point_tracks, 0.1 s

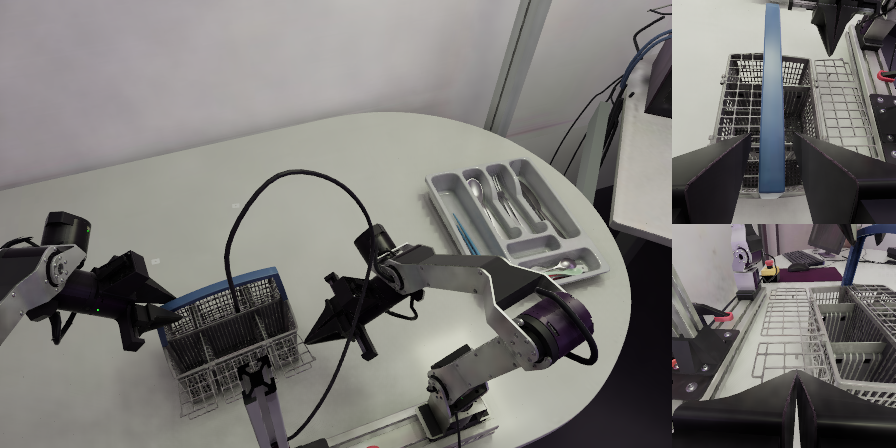R -42 194 807, -81 57 13, -38 -69 62, 0. L -260 136 767, 58 31 75, 42 68 -61, 36. Camera 867, 0 -66 -75
0: (370.0, 300.9, 0.791)
1: (313.1, 345.0, 0.801)
2: (308.9, 335.0, 0.813)
10: (101.0, 294.0, 0.677)
11: (176.3, 323.6, 0.750)
12: (168.7, 295.8, 0.784)

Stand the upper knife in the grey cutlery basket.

0: (386.7, 287.2, 0.780)
1: (328.1, 329.1, 0.798)
2: (324.8, 319.2, 0.811)
10: (81.6, 291.5, 0.657)
11: (161.3, 323.1, 0.729)
12: (153.5, 292.6, 0.765)
